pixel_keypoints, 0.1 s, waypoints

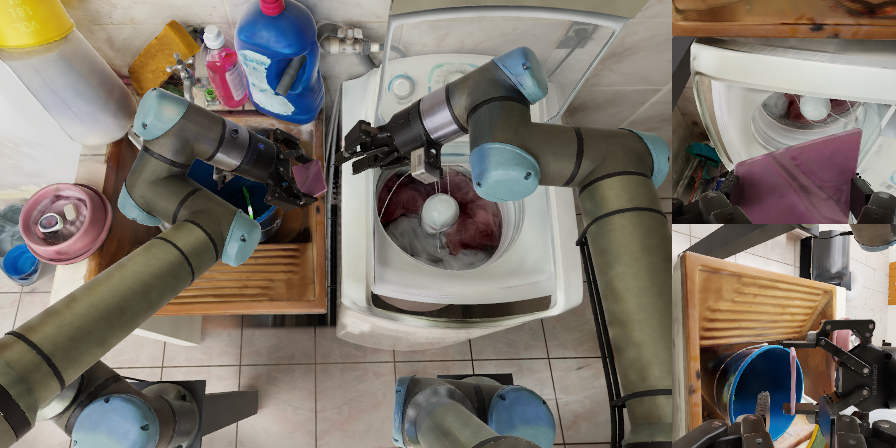R 24 -108 751, -71 26 65, -70 -24 -67, 40. L -46 -81 820, 69 24 68, -3 -94 35, 75. Camera 991, 1 -34 -94

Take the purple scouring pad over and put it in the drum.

R569368502526417503501398498 L430405497480417489480457506
